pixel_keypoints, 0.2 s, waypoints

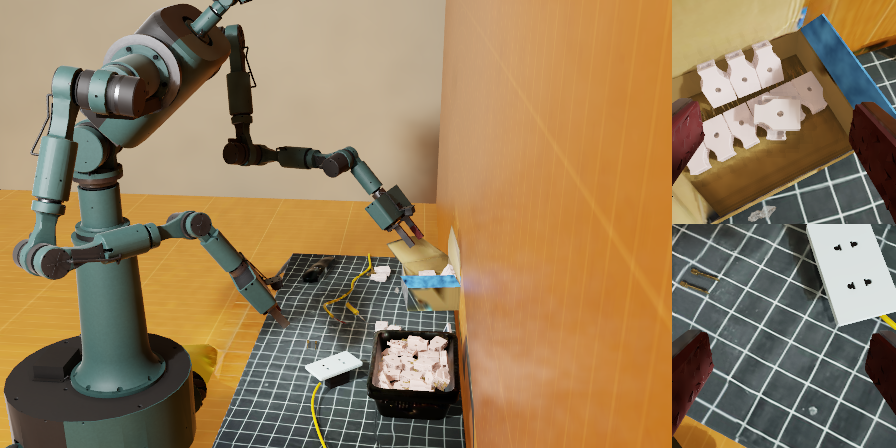R -123 198 1679, 54 70 46, 32 33 -89, 60. L 207 38 2049, 62 78 -3, -43 31 -85, 57. Camera 910, 0 -94 -34

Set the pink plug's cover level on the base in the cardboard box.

done
